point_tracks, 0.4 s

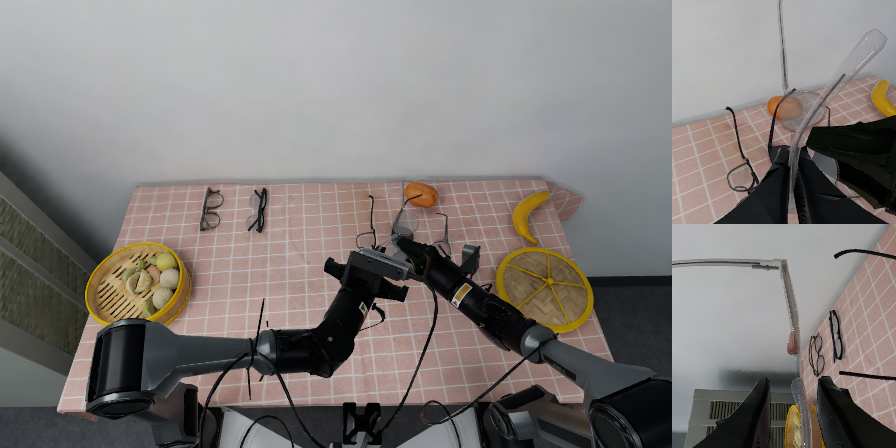R 139 47 807, -63 -54 55, 24 53 81, 26. L 77 54 734, 40 -54 74, 91 33 -26, 3. Camera 923, -1 -56 -83
0: (454.1, 285.7, 0.741)
1: (404.8, 242.0, 0.789)
2: (407.2, 253.2, 0.826)
10: (354.3, 299.1, 0.645)
11: (385.0, 256.0, 0.731)
12: (373.1, 251.6, 0.737)

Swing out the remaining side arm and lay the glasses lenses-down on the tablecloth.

0: (456.6, 285.6, 0.741)
1: (407.6, 241.4, 0.788)
2: (409.6, 253.0, 0.825)
10: (353.1, 298.3, 0.646)
11: (382.9, 254.6, 0.731)
12: (372.3, 250.8, 0.736)
